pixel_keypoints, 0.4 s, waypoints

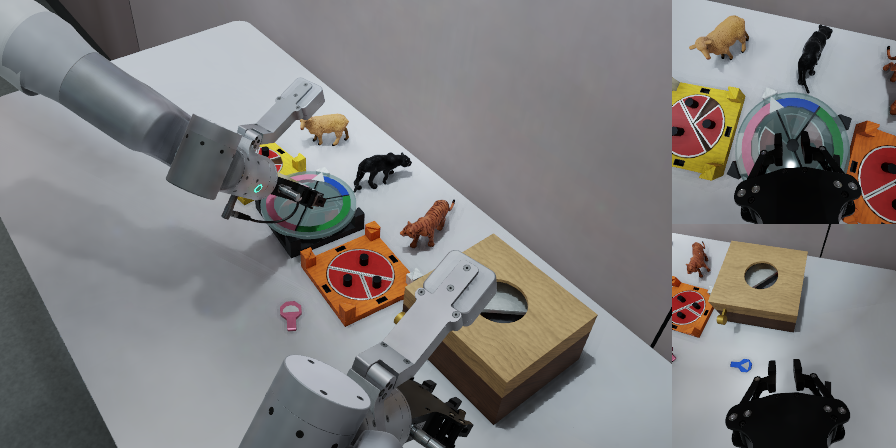R 94 163 639, 46 13 88, 76 45 -46, 21. L -42 -44 992, 41 10 91, 81 41 -42, 22. Camera 717, 0 -71 -70

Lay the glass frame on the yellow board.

R549784500580741502620782498 L430434500477459505466450496
